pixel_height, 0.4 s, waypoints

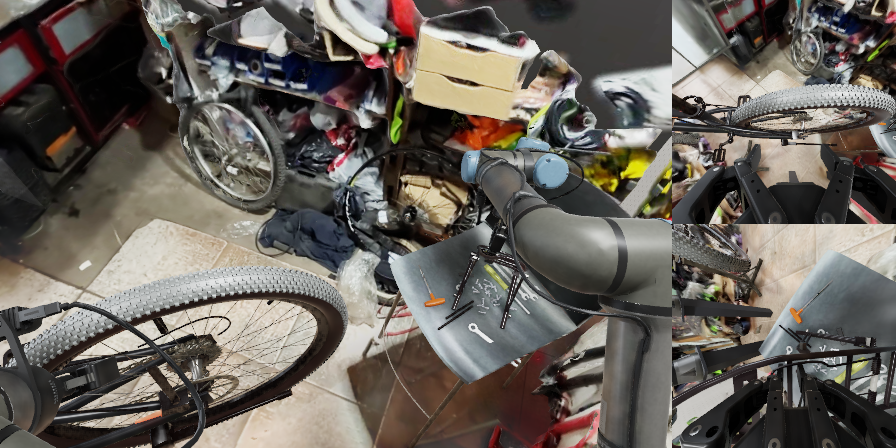R 416 1002 631, -25 80 -54, 34 60 72, 23. L -346 575 174, -18 88 45, 94 1 35, 87. Camera 1184, 0 80 60, 100 0 0

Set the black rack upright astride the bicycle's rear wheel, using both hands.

R490257182500499500477
